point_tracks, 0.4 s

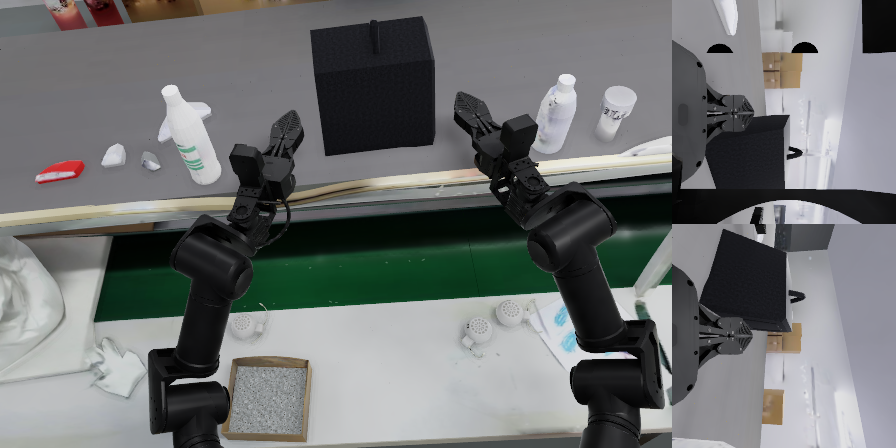R 244 -239 1050, -34 -75 56, 93 -33 12, 0. L -84 -203 1052, 23 -82 53, 97 14 -20, 0. Camera 1335, -9 -56 -83
0: (492.8, 142.6, 0.983)
1: (456.9, 102.8, 1.049)
2: (466.2, 99.7, 1.051)
10: (274.8, 166.4, 0.988)
11: (297.6, 120.2, 1.050)
12: (287.8, 119.1, 1.054)

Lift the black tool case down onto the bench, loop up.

0: (477.0, 118.1, 1.026)
1: (440.8, 82.3, 1.091)
2: (449.6, 79.0, 1.094)
10: (281.9, 138.7, 1.036)
11: (305.7, 96.2, 1.096)
12: (296.5, 95.0, 1.101)
